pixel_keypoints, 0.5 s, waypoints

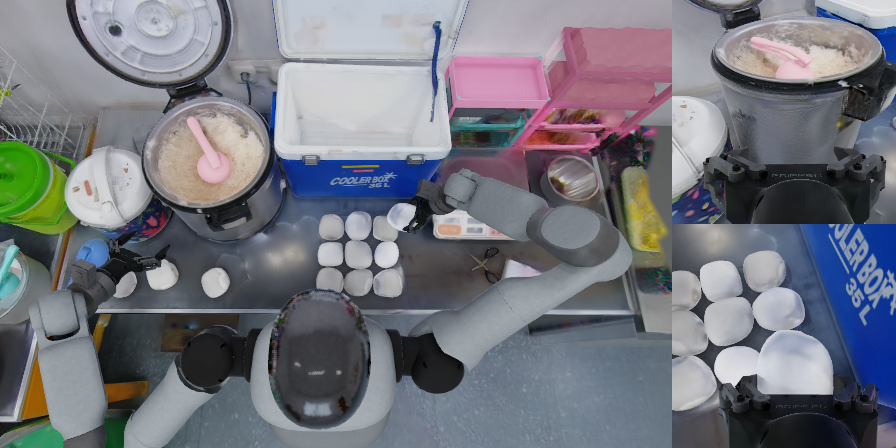R 221 -21 1243, -33 21 92, 28 -91 30, 85. L -496 37 1064, 29 -53 80, 93 36 -9, 102. Camera 1308, 1 -33 -94

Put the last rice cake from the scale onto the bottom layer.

R559496523541534518541492517 L287561500339534500298507500
